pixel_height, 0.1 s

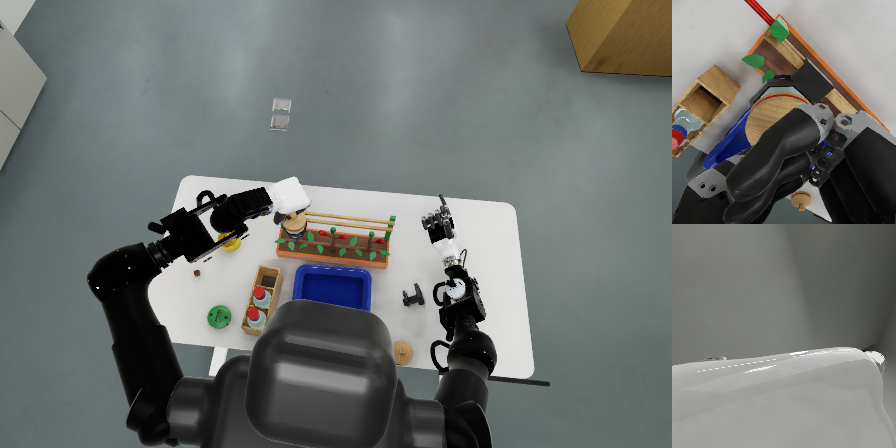R 312 1003 569, -11 -76 64, 16 62 77, 93, tips -36 103 194, -26 217 186, -41 131 146, -61 134 136, -82 139 129. L -94 942 489, 12 98 -15, 81 0 59, 15, tips 52 115 185, 56 168 196, 56 125 144, 76 130 135, 97 134 126. Camera 1180, 1 90 44, 100 -2 0

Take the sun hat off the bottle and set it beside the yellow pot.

L293213252500500500485
